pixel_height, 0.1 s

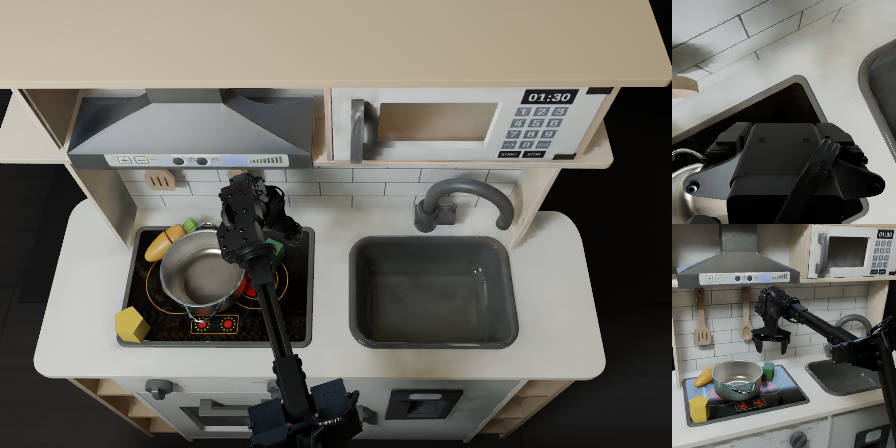R -95 756 420, 15 96 25, 89 -2 -46, 51. Camera 842, -1 87 49, 100 1 0

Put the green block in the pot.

R274231080501500500500
